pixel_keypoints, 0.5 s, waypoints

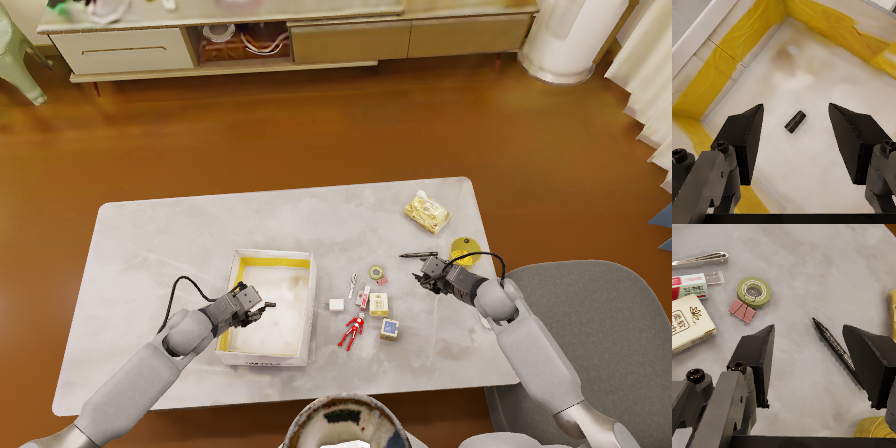R 233 124 1272, -45 -16 88, 55 -82 13, 45. L -205 206 1221, 38 -8 92, 59 78 -18, 45. Camera 1331, -2 -49 -87

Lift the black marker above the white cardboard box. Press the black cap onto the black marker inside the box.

R606526566584552561584525566 L404598551427621543427591546
